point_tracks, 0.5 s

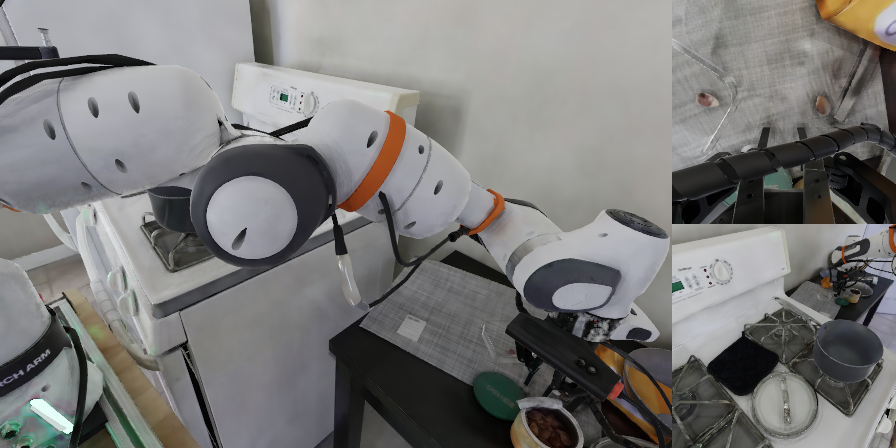R 366 291 592, -4 85 52, 58 44 -68, 28. Camera 404, 2 -86 -52
0: (565.7, 340.8, 0.530)
1: (526.1, 375.3, 0.608)
2: (553.0, 396.0, 0.575)

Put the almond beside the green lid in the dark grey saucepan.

0: (558.3, 346.5, 0.527)
1: (519.9, 380.6, 0.606)
2: (546.8, 401.7, 0.572)
